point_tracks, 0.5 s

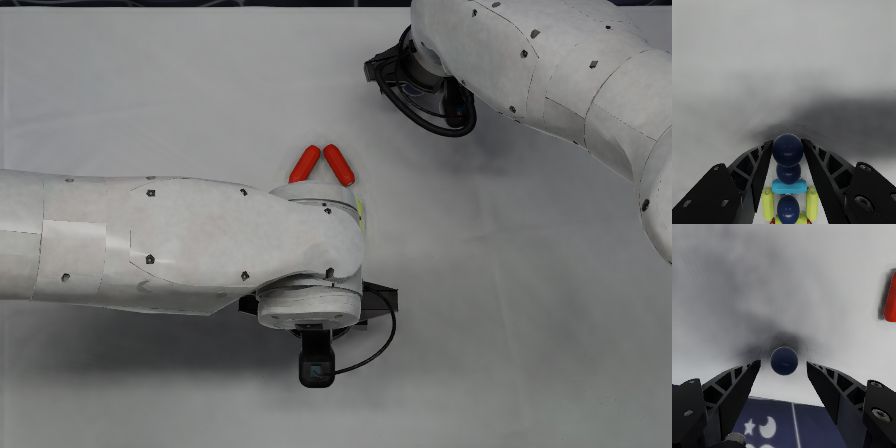R 95 -178 908, -7 4 100, -97 25 -8, 56. L -14 97 820, 1 31 95, -100 0 1, 34. Camera 847, -1 -31 -95
0: (438.3, 42.6, 0.789)
1: (448.8, 63.0, 0.911)
2: (386.3, 78.4, 0.906)
10: (319.6, 291.2, 0.705)
11: (296.9, 316.8, 0.820)
12: (348.8, 316.9, 0.819)

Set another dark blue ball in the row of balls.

0: (435.9, 49.0, 0.800)
1: (446.7, 68.4, 0.923)
2: (385.0, 83.8, 0.917)
10: (319.2, 295.1, 0.718)
11: (301.9, 320.3, 0.832)
12: (342.4, 320.3, 0.832)
